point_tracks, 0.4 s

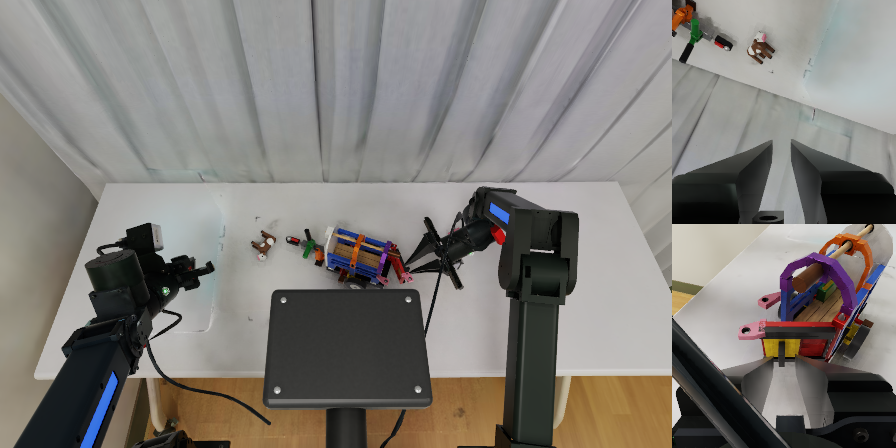R 166 96 861, -82 47 33, -29 -83 47, 20. L -271 72 706, 9 -31 95, -95 27 18, 15. Camera 852, 0 -52 -85
0: (461.1, 242.6, 0.821)
1: (414.5, 275.2, 0.851)
2: (407.7, 259.2, 0.870)
10: (151.4, 295.6, 0.593)
11: (178.9, 266.1, 0.710)
12: (195.6, 261.3, 0.703)

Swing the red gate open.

0: (471.7, 238.2, 0.759)
1: (424.4, 273.6, 0.805)
2: (419.6, 265.3, 0.813)
10: (151.3, 295.7, 0.593)
11: (178.7, 266.3, 0.710)
12: (195.8, 261.4, 0.703)
